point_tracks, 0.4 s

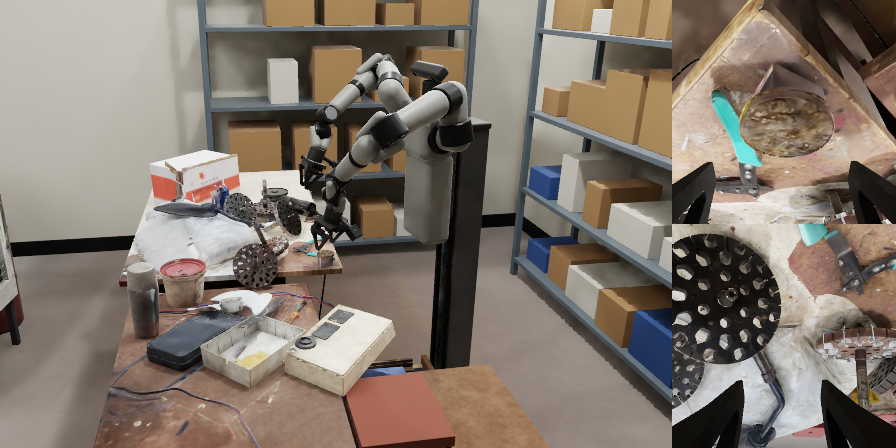R -107 -137 2170, -35 92 19, 35 32 -88, 43. L -35 62 2002, -24 84 49, -58 29 -77, 72. Camera 820, 0 -94 -34
0: (317.1, 152.2, 2.146)
1: (302.5, 182.2, 2.197)
2: (308.0, 187.0, 2.142)
10: (334.1, 211.6, 1.943)
11: (316.6, 247.9, 1.967)
12: (333.6, 238.9, 2.038)

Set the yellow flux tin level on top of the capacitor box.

0: (317.1, 152.2, 2.146)
1: (302.4, 182.1, 2.198)
2: (308.1, 187.0, 2.141)
10: (336.4, 197.6, 1.900)
11: (319.7, 235.8, 1.918)
12: (335.4, 226.7, 1.993)
